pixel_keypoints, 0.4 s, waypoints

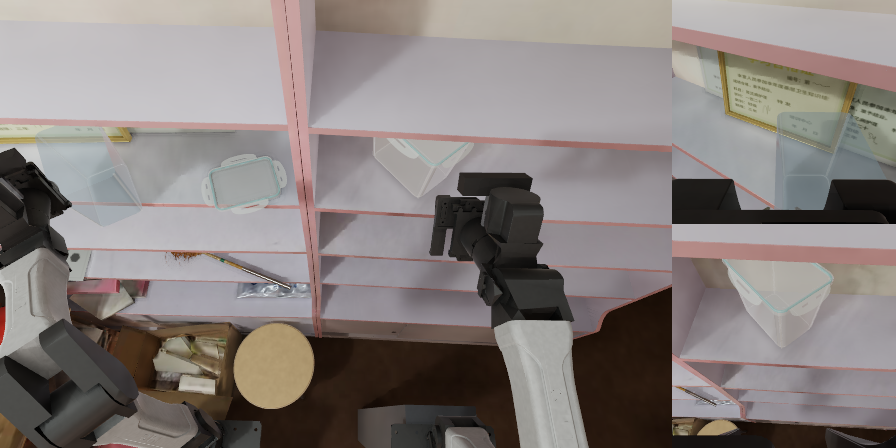R 212 17 691, -2 -42 91, 100 0 2, 74. L -553 -65 762, -44 -63 64, 88 -42 20, 21. Camera 1465, 2 -43 -90

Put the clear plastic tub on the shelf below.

R644568500594515500647515500 L218501533227440529209452531
